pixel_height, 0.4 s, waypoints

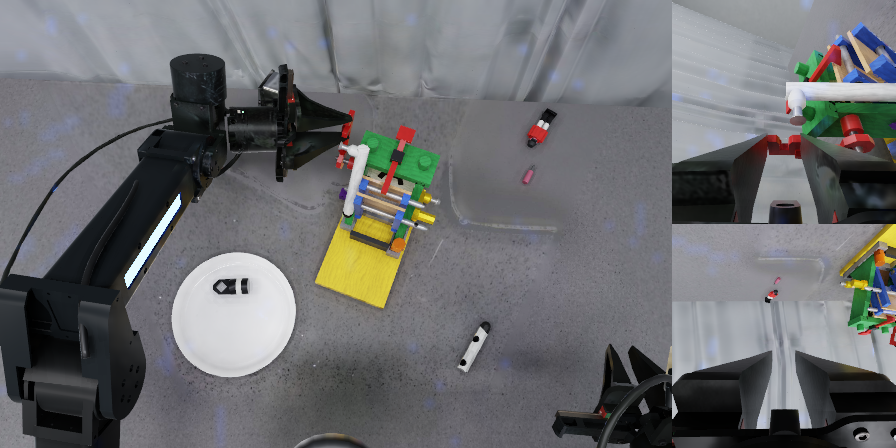R 279 491 20, 7 59 80, -100 1 8, 20. L 7 570 316, 98 18 12, -12 93 -36, 27. Camera 768, 0 95 31, 100 0 0

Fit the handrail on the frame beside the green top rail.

R623359276500500500501 L347130198500500500473
